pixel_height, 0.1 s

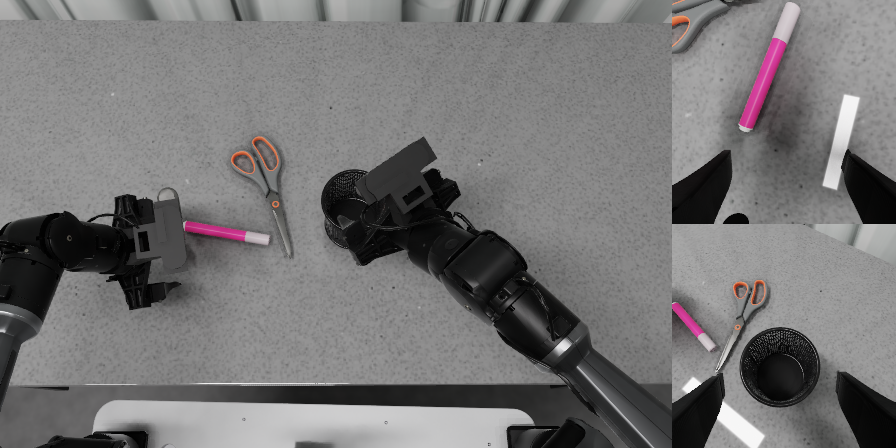R 58 671 252, -41 73 55, 81 1 59, 86. L -227 773 216, 28 93 23, 18 18 -97, 82. Camera 835, 1 95 32, 100 -1 0

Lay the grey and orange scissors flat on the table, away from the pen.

R333171190490498493497 L177249073495525493499
